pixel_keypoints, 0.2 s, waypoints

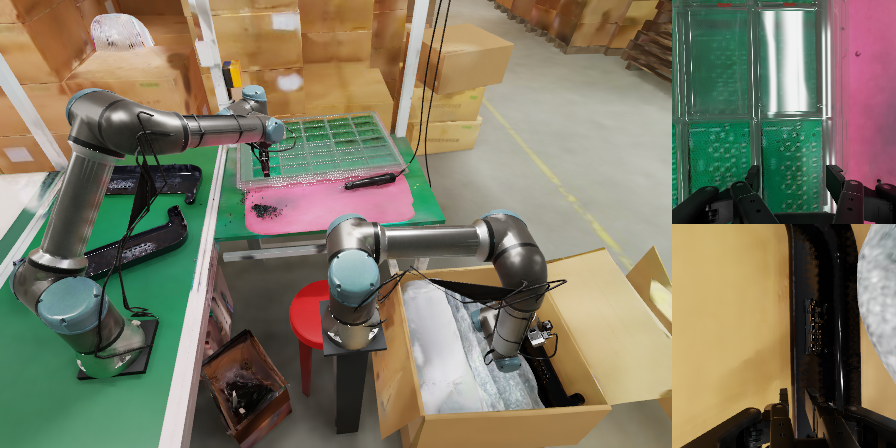R 759 430 1370, 56 57 60, -83 43 36, 20. L -267 -207 1403, 0 72 70, 17 69 -71, 66. Camera 1670, 0 -71 -70

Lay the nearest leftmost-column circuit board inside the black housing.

R692651500706667500695672500 L427380500432428502431411497
